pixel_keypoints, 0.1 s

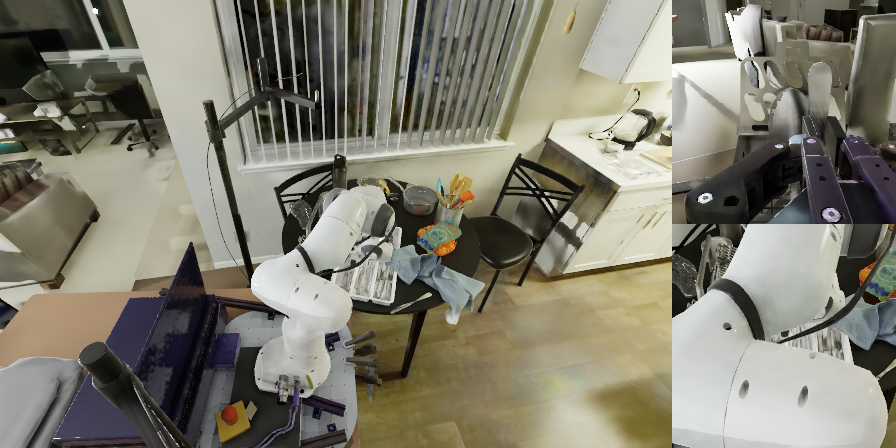R -96 102 1492, -97 -7 22, 21 -62 75, 12. Camera 1211, 0 -76 -65

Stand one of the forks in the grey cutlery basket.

R505539506478540503480530510
